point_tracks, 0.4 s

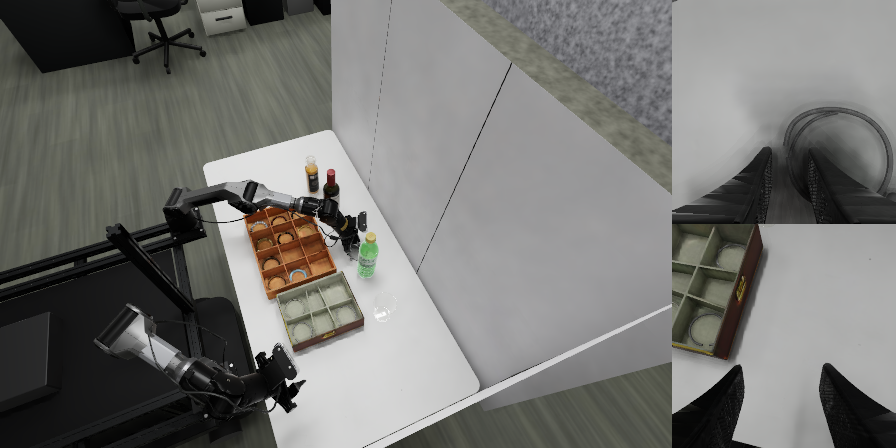R -103 366 870, 49 14 86, 59 68 -44, 50. L 74 70 1299, 44 52 74, -4 83 -56, 24. Camera 1133, 0 -55 -83
0: (261.0, 386.3, 0.766)
1: (286.3, 361.6, 0.885)
2: (301.7, 386.4, 0.854)
10: (342.4, 226.2, 1.211)
11: (356.3, 248.3, 1.287)
12: (356.4, 238.0, 1.311)

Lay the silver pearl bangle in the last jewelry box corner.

0: (261.0, 386.3, 0.766)
1: (286.2, 361.7, 0.885)
2: (301.7, 386.6, 0.854)
10: (342.4, 227.9, 1.218)
11: (356.5, 248.9, 1.295)
12: (356.5, 239.9, 1.317)
